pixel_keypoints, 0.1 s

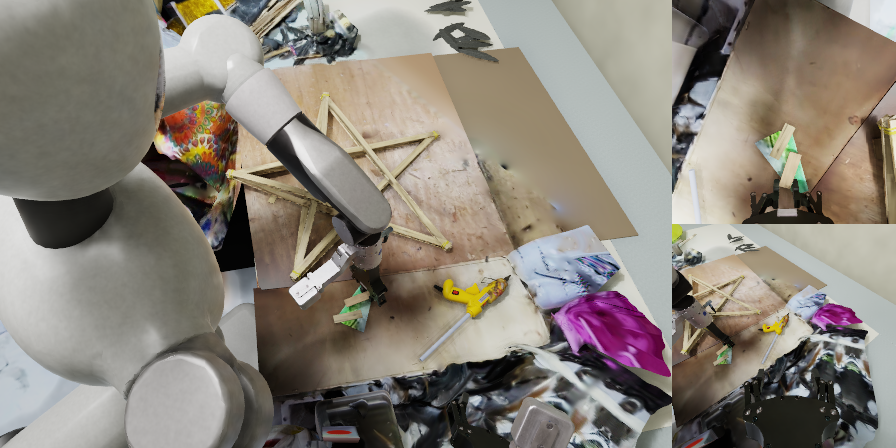R 201 251 581, 35 -32 88, 90 38 -22, 69. L 68 142 940, 9 60 80, -61 -60 52, 19. Camera 911, 0 -50 -87

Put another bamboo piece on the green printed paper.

L529559510528597506536610513
